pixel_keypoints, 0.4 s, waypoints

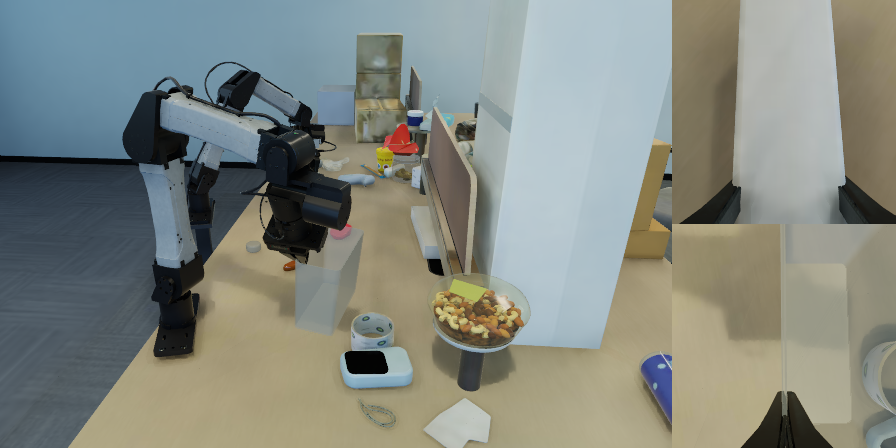R -60 62 898, 10 61 78, 96 15 -24, 2. L -90 -145 1629, 25 94 -21, -88 13 -46, 41. Camera 577, 0 -92 -39

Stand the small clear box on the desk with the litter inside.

R458482495466543495475545496 L466378497469428500483425497
